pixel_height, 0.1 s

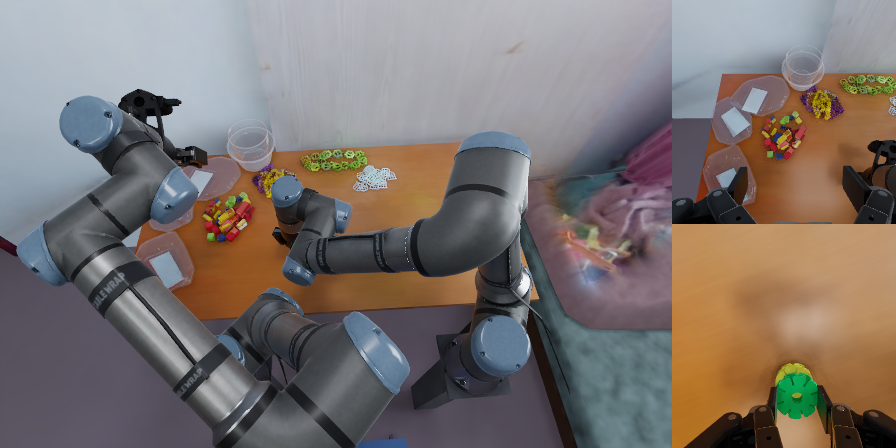R -130 1033 523, 0 100 0, 96 0 -29, 39. L -347 637 528, -4 87 49, 100 1 6, 87. Camera 1079, -2 86 51, 100 2 0

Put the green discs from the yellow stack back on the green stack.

R299250047500500500490 L179165442500500500501
